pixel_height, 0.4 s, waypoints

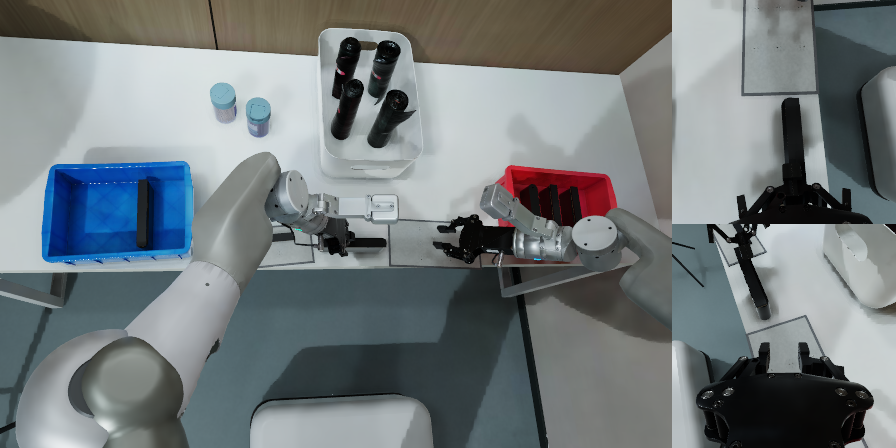R 327 779 228, -68 70 22, 33 3 94, 27. L 148 808 231, 57 82 2, 4 0 -100, 0. Camera 875, 14 94 30, 99 -15 0

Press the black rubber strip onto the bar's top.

R492233107496546496499 L350239052500499496500
